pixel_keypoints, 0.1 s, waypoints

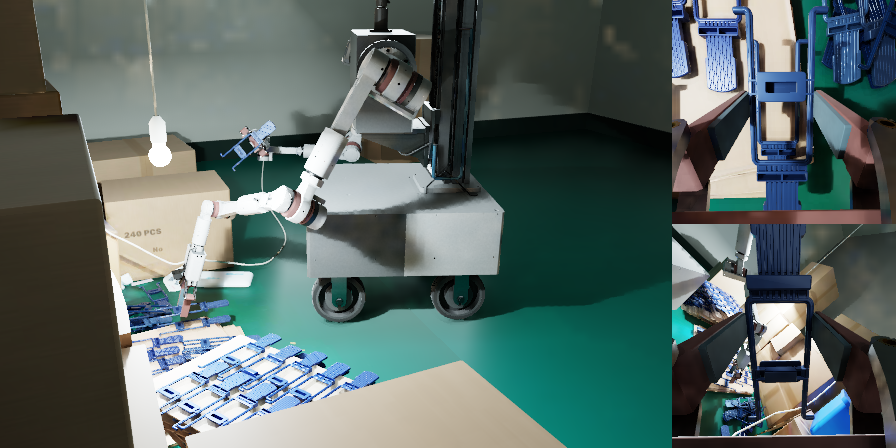R -290 -277 2176, -3 17 -98, -63 -77 -12, 55. L -453 251 1881, -28 93 23, -36 -32 88, 55. Base. Head -5 58. Camera 975, 0 -94 -34

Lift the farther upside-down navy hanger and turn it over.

R421377500422390500410368500 L356573499345621497349636502 B500501500 E501500
